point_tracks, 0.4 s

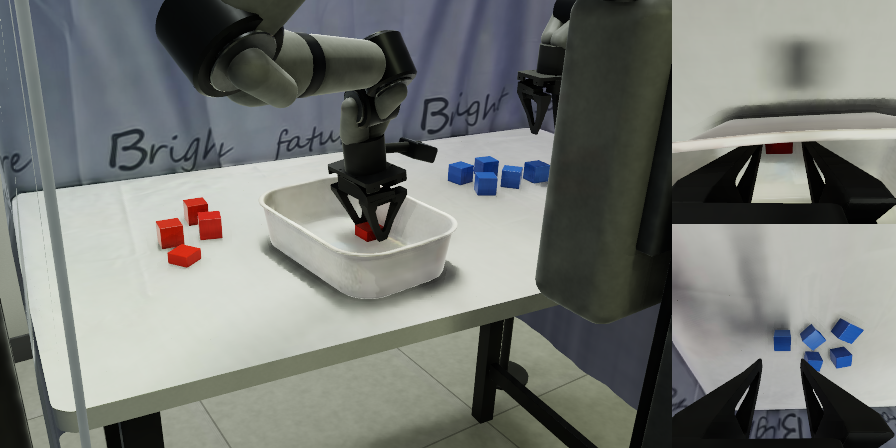R 359 -167 1138, -1 92 39, -92 14 -35, 47. L 50 4 942, 11 89 44, 53 32 -79, 47. Camera 390, 0 -92 -39
0: (556.6, 53.9, 1.092)
1: (562.9, 124.1, 1.150)
2: (530.9, 127.7, 1.126)
10: (363.9, 146.5, 0.889)
11: (385.7, 234.9, 0.916)
12: (358.4, 219.3, 0.969)

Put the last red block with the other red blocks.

0: (556.6, 53.8, 1.092)
1: (563.0, 124.0, 1.150)
2: (530.7, 127.7, 1.126)
10: (363.9, 145.8, 0.891)
11: (379.2, 230.3, 0.930)
12: (363.6, 221.4, 0.960)
